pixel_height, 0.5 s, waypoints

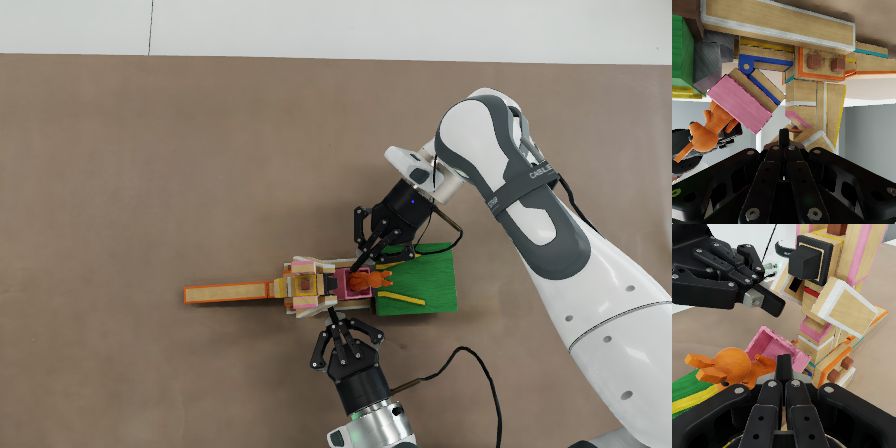R 52 737 40, -61 35 -71, -77 -2 64, 2. L 7 728 -33, -36 33 87, -92 2 -39, 0. Camera 864, 2 99 15, 100 -2 0

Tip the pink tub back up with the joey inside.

R340267126498502499499 L331309132498497501500
